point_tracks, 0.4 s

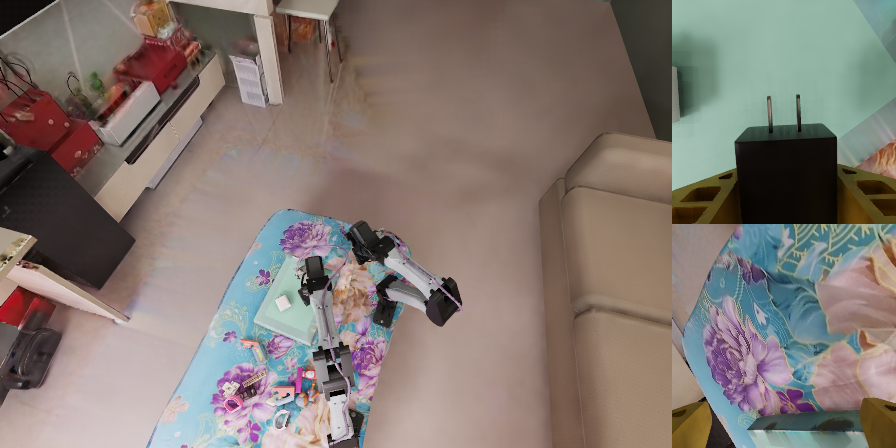R 70 84 1294, -30 0 95, 44 89 14, 74. L -85 251 1216, -18 28 94, 84 -46 29, 40. Camera 1269, 0 -54 -84
0: (366.1, 248.0, 1.180)
1: (348.8, 235.1, 1.288)
2: (359.2, 256.4, 1.300)
10: (316.6, 290.0, 1.103)
11: (319.6, 288.9, 1.225)
12: (305.4, 297.6, 1.208)

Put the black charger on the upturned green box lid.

0: (366.1, 248.0, 1.179)
1: (348.8, 235.1, 1.287)
2: (359.2, 256.5, 1.300)
10: (319.9, 288.4, 1.137)
11: (322.7, 287.9, 1.258)
12: (309.5, 294.9, 1.243)
